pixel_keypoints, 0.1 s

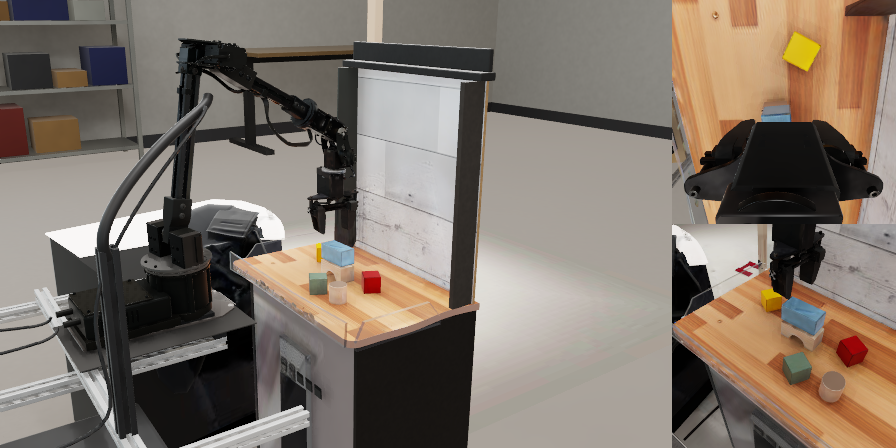R -5 -1 1190, -1 95 31, 86 -15 50, 49. Camera 445, 0 -95 -30

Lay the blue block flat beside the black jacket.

R501404487483511484518500489
